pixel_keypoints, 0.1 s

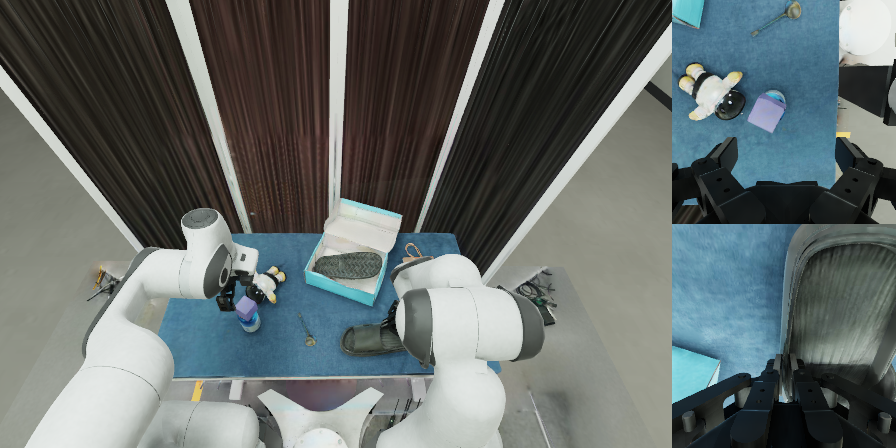R 179 353 1127, -51 49 71, -1 82 -58, 5. L -282 194 895, -3 63 77, -3 77 -63, 85. Camera 1136, 2 -63 -78

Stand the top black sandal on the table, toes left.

R573635502549638508550661493
